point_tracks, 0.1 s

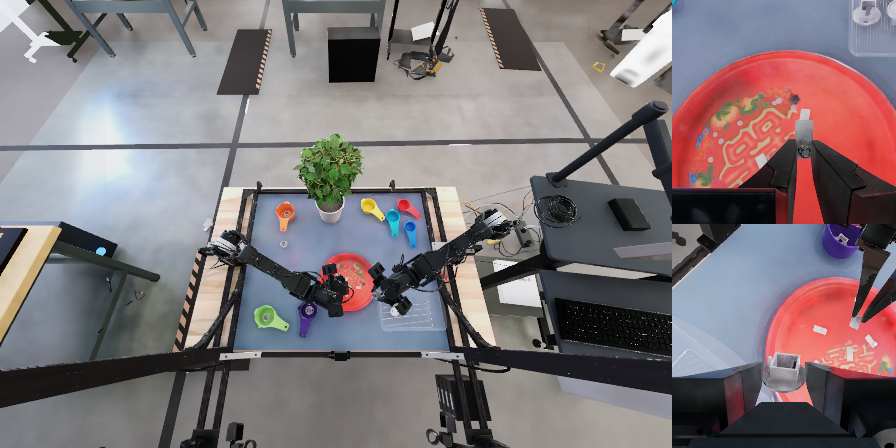R 147 258 856, -47 53 71, -60 -78 18, 32. L 35 246 908, 66 9 74, 15 95 -26, 8. Camera 1035, 0 -43 -90
0: (398.2, 283.4, 0.771)
1: (381.0, 300.8, 0.851)
2: (372.0, 289.0, 0.860)
10: (323.2, 291.4, 0.819)
11: (345.6, 291.4, 0.905)
12: (344.4, 284.1, 0.912)

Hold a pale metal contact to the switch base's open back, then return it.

0: (399.7, 284.9, 0.766)
1: (380.1, 298.1, 0.852)
2: (376.5, 293.7, 0.855)
10: (323.0, 290.0, 0.823)
11: (344.2, 290.3, 0.911)
12: (343.6, 285.0, 0.916)
